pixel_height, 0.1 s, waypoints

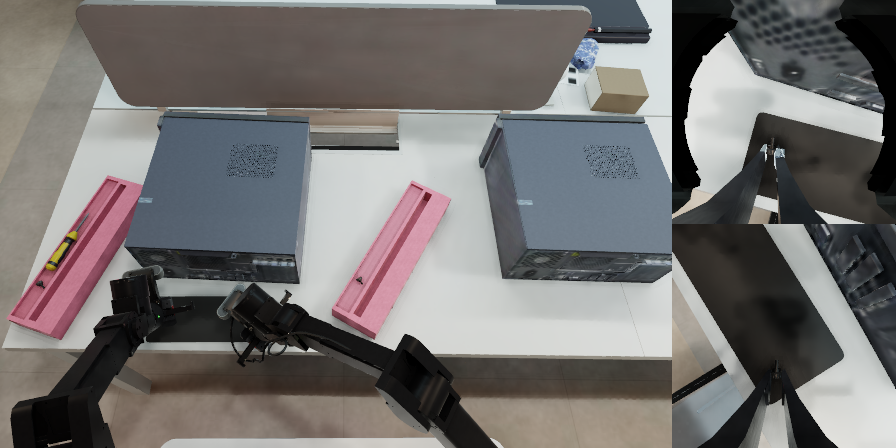R -169 983 306, -41 88 25, 53 0 85, 12. L -378 966 339, -10 88 46, 97 -1 23, 12. Camera 999, 1 86 50, 100 -1 0

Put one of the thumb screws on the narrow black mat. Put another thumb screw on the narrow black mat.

R255326018502502501488 L163311019502501501488
